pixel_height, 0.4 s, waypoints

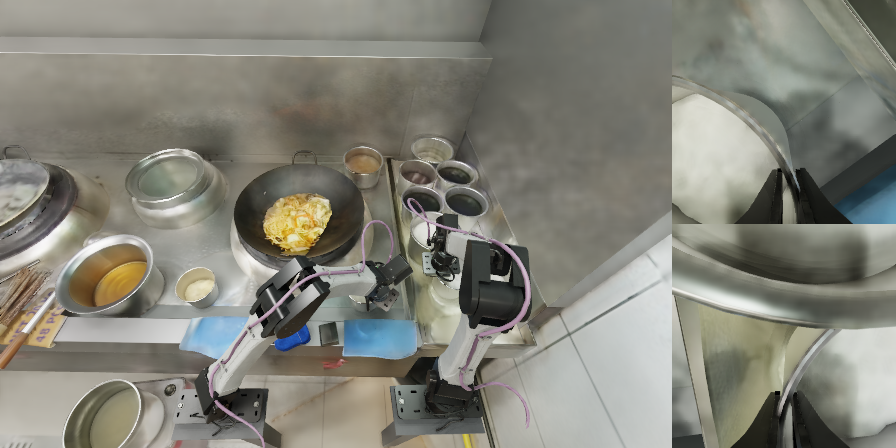R 321 823 489, 13 97 21, 99 -11 -8, 6. L 143 863 426, 19 93 31, 78 5 -63, 6. Camera 917, 0 77 64, 100 -1 0

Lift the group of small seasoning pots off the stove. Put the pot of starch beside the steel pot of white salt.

R433273081501499503494 L375303019497500506494
